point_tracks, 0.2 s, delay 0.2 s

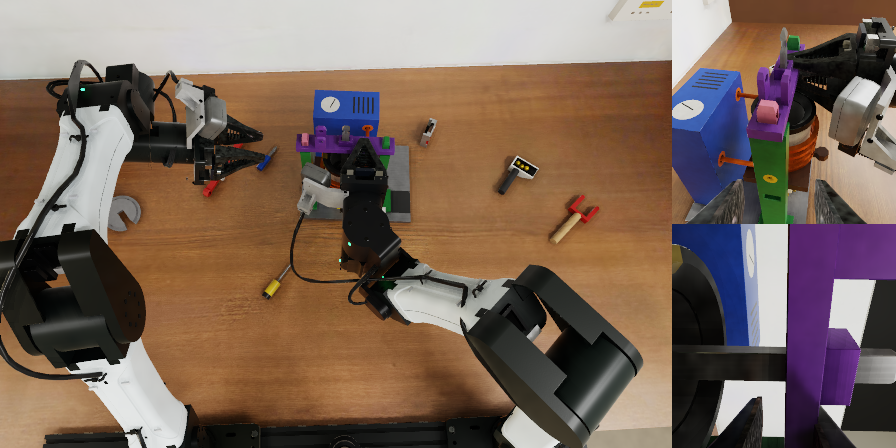R 43 -117 675, 4 -92 38, 1 -38 -93, 21. L -120 -115 645, 94 -1 34, 15 92 -38, 37. Camera 787, 1 -37 -93
0: (362.0, 219.8, 0.629)
1: (362.7, 156.0, 0.694)
2: (364.5, 141.8, 0.656)
10: (169.4, 143.1, 0.605)
11: (257.0, 163.7, 0.634)
12: (254.1, 131.1, 0.656)

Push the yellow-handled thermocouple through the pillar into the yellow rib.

0: (361.6, 221.1, 0.626)
1: (362.3, 156.5, 0.690)
2: (364.2, 142.5, 0.652)
10: (169.4, 143.1, 0.604)
11: (257.0, 163.7, 0.634)
12: (254.0, 131.0, 0.656)
